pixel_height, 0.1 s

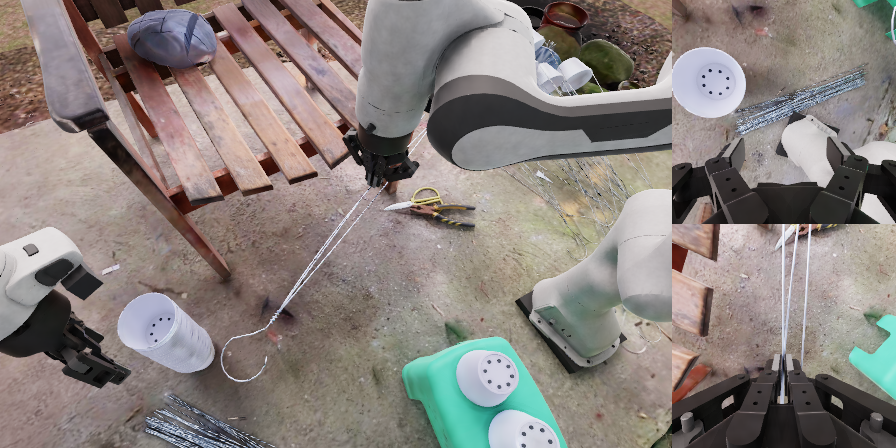R 67 516 370, -2 100 4, 83 4 -56, 3. L -310 526 81, 20 97 -16, 76 -26 -59, 73. Camera 969, 0 88 48, 100 0 0

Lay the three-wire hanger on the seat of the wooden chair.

R352157464495496498497 L106357442500500500501
